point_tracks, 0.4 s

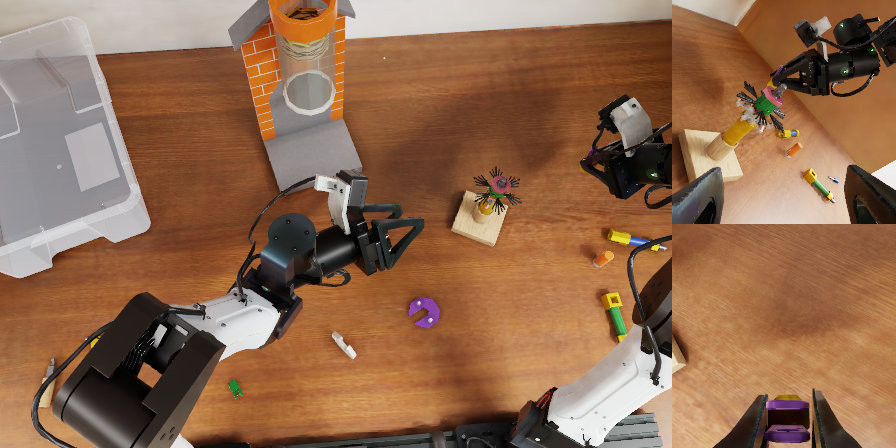R 407 -100 883, -39 -13 91, 82 -50 28, 20. L 96 -7 776, 90 -37 24, 36 31 -88, 58. Camera 893, 0 -37 -93
0: (662.6, 163.4, 0.773)
1: (583.9, 167.0, 0.877)
2: (601.3, 155.1, 0.888)
10: (327.6, 251.7, 0.747)
11: (419.0, 227.6, 0.741)
12: (392.6, 210.6, 0.810)

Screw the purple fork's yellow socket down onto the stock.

0: (646.6, 147.0, 0.726)
1: (561.9, 154.5, 0.824)
2: (571.8, 141.3, 0.832)
10: (327.6, 251.6, 0.747)
11: (419.1, 227.4, 0.741)
12: (392.6, 210.4, 0.810)
